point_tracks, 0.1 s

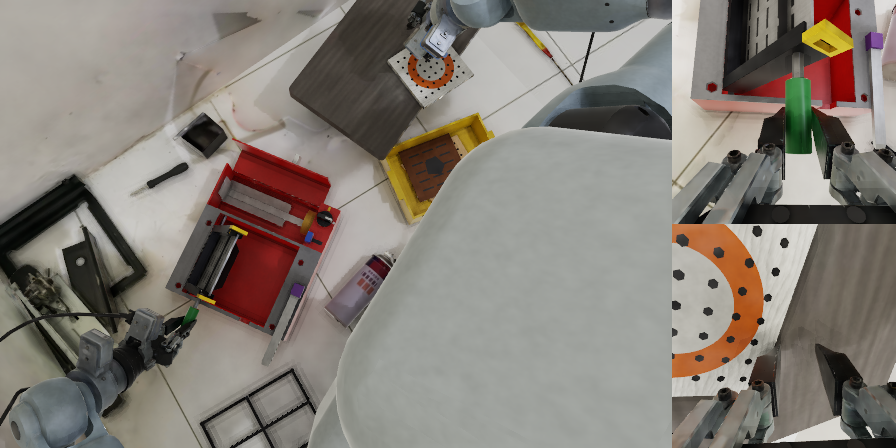R 164 -399 1119, -21 -15 97, -79 -55 -26, 28. L -274 180 1000, 39 -28 88, 90 32 -30, 19. Camera 1200, 0 -20 -98
0: (437.5, 19.7, 1.003)
1: (423.5, 39.3, 1.125)
2: (406.0, 24.4, 1.113)
10: (142.7, 352.5, 0.895)
11: (196.9, 325.1, 0.995)
12: (179.9, 317.3, 1.006)

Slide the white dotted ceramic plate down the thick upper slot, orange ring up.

0: (444.7, 15.1, 0.971)
1: (425.1, 34.6, 1.092)
2: (407.9, 18.7, 1.077)
10: (142.8, 352.6, 0.895)
11: (192.9, 323.2, 0.998)
12: (184.1, 319.2, 1.004)
